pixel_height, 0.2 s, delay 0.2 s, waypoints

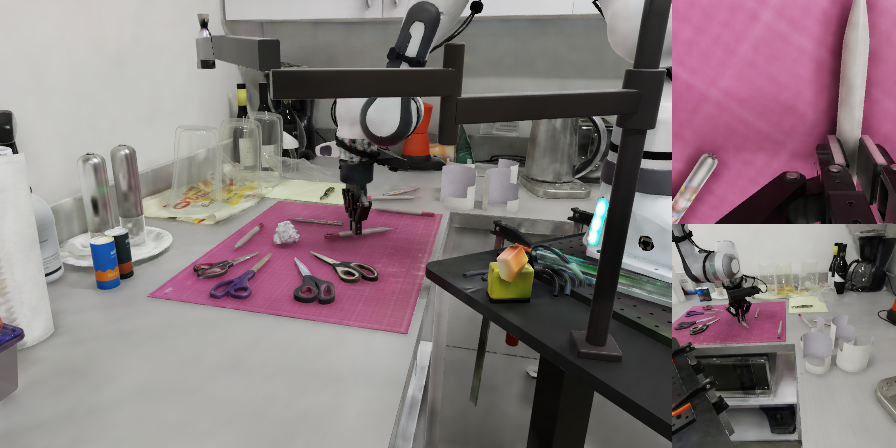R 44 396 1100, 0 100 0, 32 0 -95, 13. Camera 413, 0 33 95, 100 0 0

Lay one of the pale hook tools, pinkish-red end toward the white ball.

R355229020500500500517
